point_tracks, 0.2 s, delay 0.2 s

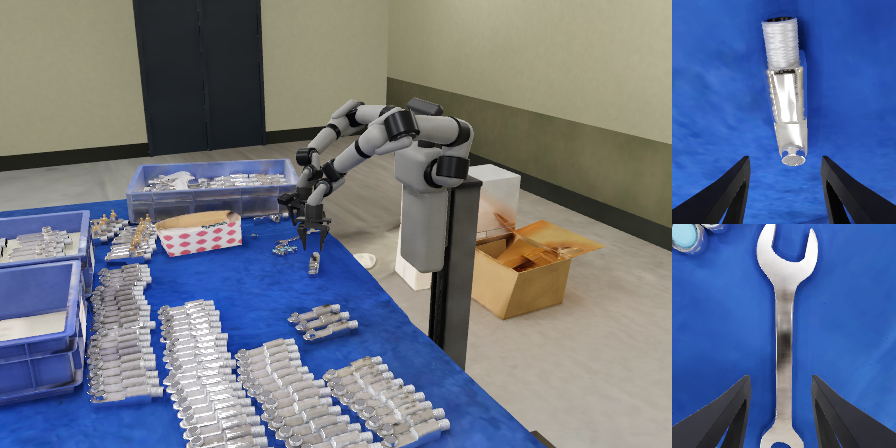R -128 0 2143, -14 97 18, -76 -22 61, 40. L -71 72 1887, -3 99 12, 99 5 -13, 47. Camera 787, 0 -94 -34
0: (304.1, 190.5, 2.122)
1: (305.8, 225.9, 2.125)
2: (293.4, 222.1, 2.161)
10: (314.2, 208.7, 1.873)
11: (323.8, 247.8, 1.882)
12: (302.3, 246.7, 1.891)

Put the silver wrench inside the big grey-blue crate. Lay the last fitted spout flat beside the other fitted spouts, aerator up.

0: (304.4, 190.7, 2.122)
1: (306.0, 226.1, 2.125)
2: (293.5, 222.3, 2.161)
10: (314.1, 208.5, 1.883)
11: (324.8, 247.1, 1.895)
12: (303.1, 246.8, 1.897)
